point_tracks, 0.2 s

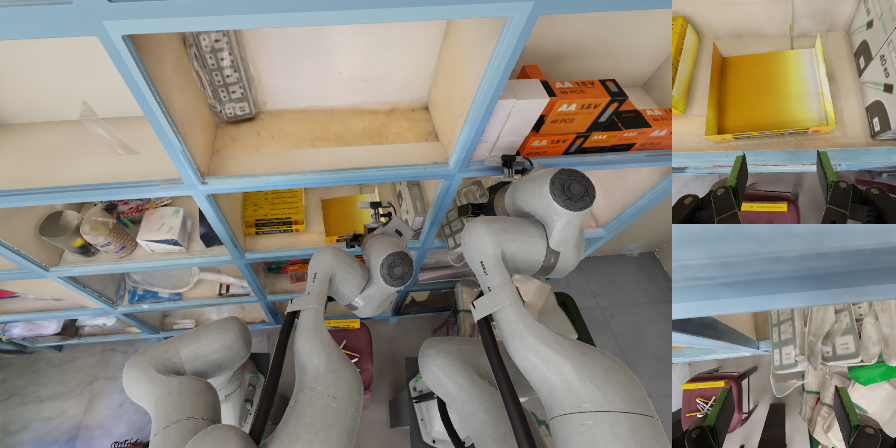R 365 -26 848, 3 7 100, 100 0 -3, 87. L 90 30 980, -8 -17 98, 100 -7 6, 66. Camera 984, -1 -53 -85
0: (504.0, 208.2, 0.729)
1: (460.2, 213.8, 0.850)
2: (503.5, 213.8, 0.847)
10: (375.0, 243.8, 0.862)
11: (381.8, 233.2, 0.982)
12: (352.4, 235.5, 0.977)

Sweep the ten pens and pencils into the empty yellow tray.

0: (504.1, 208.2, 0.729)
1: (460.1, 213.8, 0.850)
2: (503.7, 213.8, 0.847)
10: (381.8, 236.4, 0.884)
11: (388.4, 226.0, 1.004)
12: (359.4, 228.6, 1.000)
